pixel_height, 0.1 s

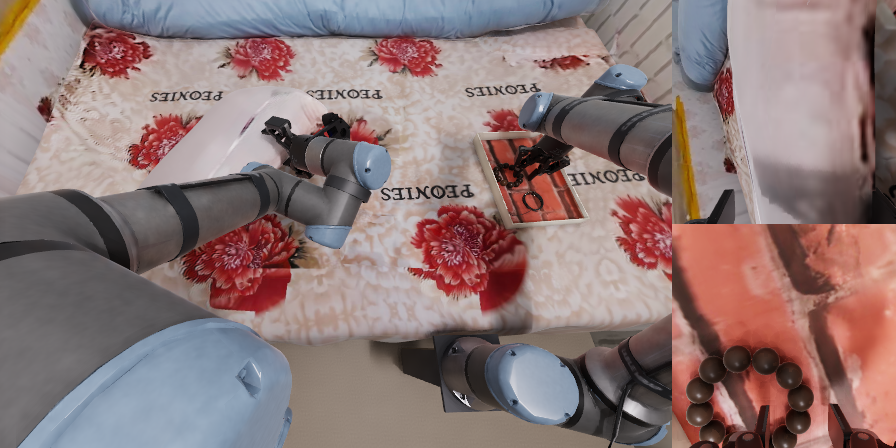R 588 696 478, -6 99 -10, 96 3 -27, 43. L -138 537 443, -68 50 54, 38 87 -31, 88. Camera 739, 2 91 41, 100 -2 0

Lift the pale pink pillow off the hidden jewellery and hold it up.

R526165096501494500501 L246107286488500484500
